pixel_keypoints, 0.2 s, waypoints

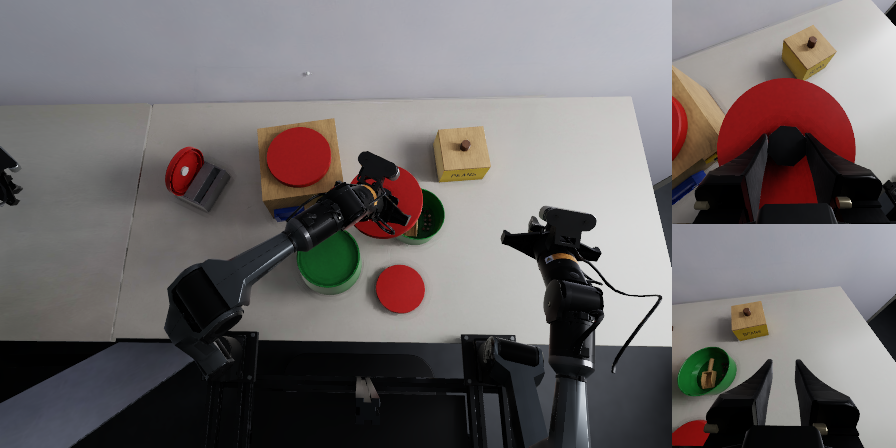R 396 1 791, 20 -52 83, 97 19 -12, 24. L 98 -56 872, 41 -18 90, 84 45 -29, 41. Camera 1031, -5 -30 -95

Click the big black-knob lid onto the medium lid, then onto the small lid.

R719556500691497500718504500 L537497503560487508552481495
